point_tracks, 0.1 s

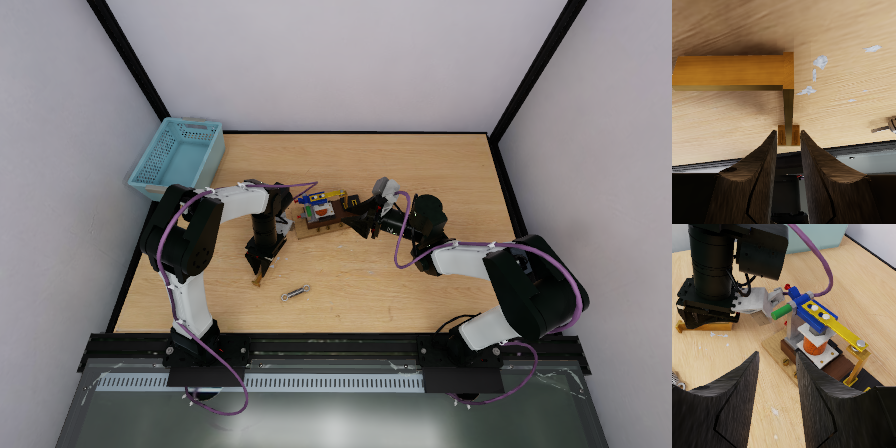R 30 -24 789, -92 -33 20, 39 -79 48, 30. L -207 128 878, -8 71 70, 92 33 -22, 18. Camera 849, 0 -50 -86
0: (394.4, 230.5, 0.764)
1: (344.3, 222.2, 0.777)
2: (351.7, 206.8, 0.801)
10: (257.3, 241.1, 0.794)
11: (267.3, 272.6, 0.874)
12: (255.3, 267.6, 0.883)

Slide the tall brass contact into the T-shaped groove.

0: (394.4, 230.6, 0.764)
1: (344.3, 222.3, 0.776)
2: (351.7, 206.7, 0.801)
10: (257.1, 243.5, 0.801)
11: (267.2, 274.4, 0.881)
12: (255.7, 269.5, 0.890)
